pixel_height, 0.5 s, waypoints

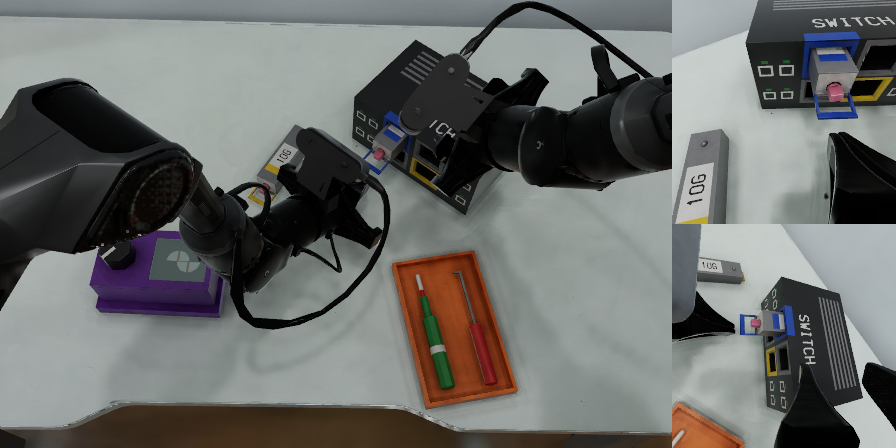R 140 541 418, -18 71 68, 63 -45 63, 47. L 37 666 417, 56 49 66, 76 1 -65, 0. Camera 707, 1 88 48, 100 -1 0

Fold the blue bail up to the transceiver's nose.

R461124166500500500502 L365168068499499500500
